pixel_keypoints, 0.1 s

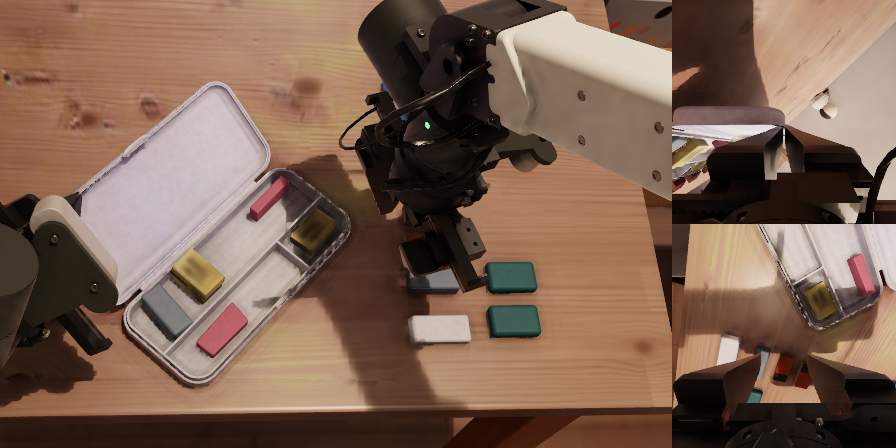R 52 8 733, -16 45 88, -37 -85 37, 49. L -205 -15 682, 16 -54 83, -50 -77 -40, 2. Camera 696, 15 -46 -88

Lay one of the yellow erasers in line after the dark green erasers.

R563394498553564498513453498 L159615500227458501241484499
